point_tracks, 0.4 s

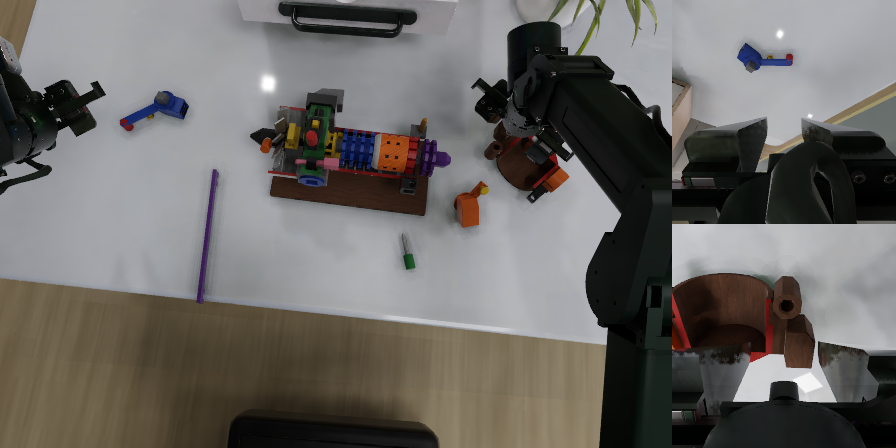R 284 -148 765, 22 2 98, -70 -69 17, 56. L -346 -137 613, -10 -34 94, -91 42 5, 35. Camera 773, 0 -24 -97
0: (526.8, 112.7, 0.648)
1: (532.1, 147.0, 0.758)
2: (495.7, 115.8, 0.771)
10: (16.3, 132.1, 0.501)
11: (46.5, 126.3, 0.614)
12: (84.4, 107.9, 0.611)

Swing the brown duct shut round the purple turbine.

0: (563.7, 126.8, 0.621)
1: (556.7, 140.4, 0.739)
2: (509.3, 124.8, 0.741)
10: (16.5, 132.1, 0.501)
11: (46.4, 126.5, 0.615)
12: (84.8, 107.8, 0.612)
